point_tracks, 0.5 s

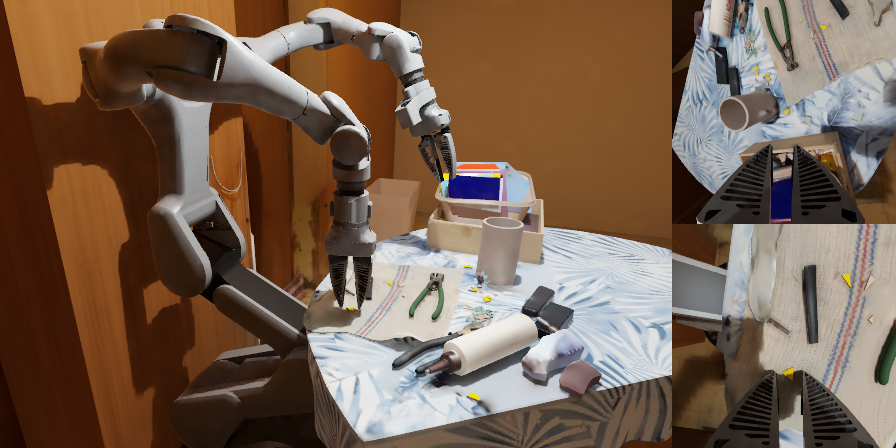R 31 162 961, 1 94 34, 98 5 -16, 30. L 281 -126 1155, 37 92 15, -69 16 71, 27. Camera 510, 0 -94 -34
0: (350.9, 248.0, 0.920)
1: (339.0, 299.1, 0.965)
2: (362.5, 301.0, 0.957)
10: (430.3, 130.2, 1.137)
11: (438.4, 177.0, 1.171)
12: (454.1, 172.6, 1.139)

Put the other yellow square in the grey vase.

0: (350.9, 249.9, 0.924)
1: (338.5, 300.4, 0.970)
2: (362.3, 303.0, 0.960)
10: (430.2, 130.3, 1.137)
11: (438.3, 177.0, 1.172)
12: (454.0, 172.7, 1.139)
